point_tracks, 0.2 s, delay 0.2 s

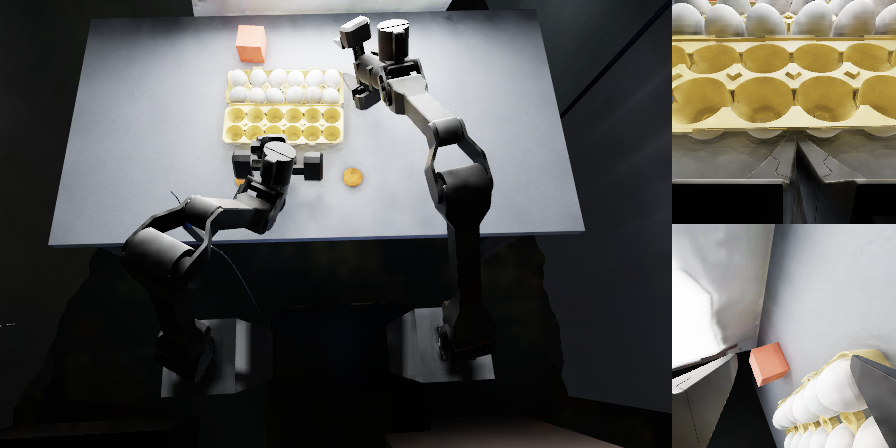R 13 -370 919, -58 -49 65, 22 67 71, 79. L -119 -167 916, 2 -65 76, 100 2 -1, 0. Camera 841, 0 -30 -95
0: (376.5, 72.5, 0.842)
1: (337.2, 37.0, 0.884)
2: (346.4, 79.1, 0.954)
10: (275.5, 180.0, 0.825)
11: (287.2, 149.4, 0.916)
12: (278.2, 149.2, 0.916)

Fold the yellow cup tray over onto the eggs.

0: (376.1, 74.6, 0.847)
1: (337.1, 40.0, 0.892)
2: (346.8, 82.4, 0.961)
10: (274.8, 177.3, 0.815)
11: (286.7, 146.7, 0.906)
12: (277.6, 146.5, 0.906)
